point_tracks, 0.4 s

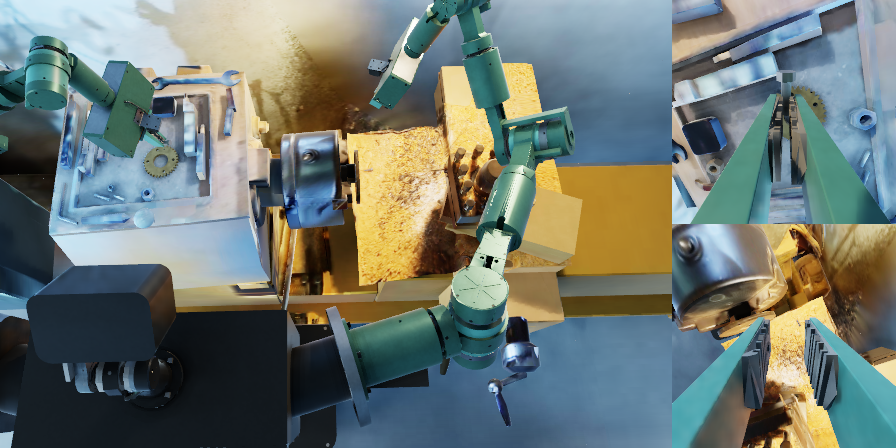R 93 -273 1083, -30 30 91, 35 -85 39, 22. L -367 -173 1032, 21 29 93, -19 95 -25, 5. Camera 1308, 1 -33 -94
0: (402.7, 64.2, 0.974)
1: (376.1, 104.2, 1.074)
2: (382.3, 89.4, 1.091)
10: (121.0, 110.3, 0.920)
11: (155.0, 145.2, 1.029)
12: (158.5, 134.0, 1.035)

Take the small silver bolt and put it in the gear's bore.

0: (405.0, 84.4, 1.075)
1: (391.1, 120.8, 1.182)
2: (391.4, 105.1, 1.195)
10: (118.0, 119.6, 0.951)
11: (145.4, 153.3, 1.061)
12: (146.3, 144.8, 1.067)
